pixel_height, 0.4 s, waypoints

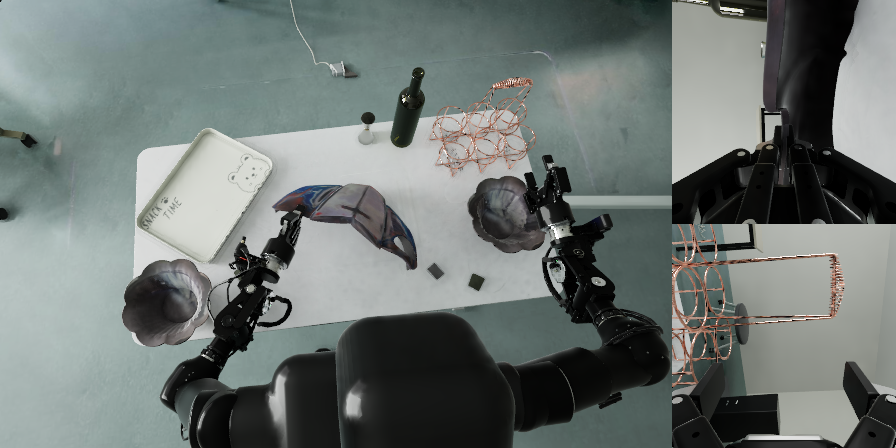R 478 928 453, -15 2 99, 6 -100 3, 87. L -105 1037 375, 36 23 91, -1 97 -24, 7. Camera 1166, -1 95 31, 100 1 0

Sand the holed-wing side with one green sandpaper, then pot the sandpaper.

R531187219493491477500 L305201139503523501493
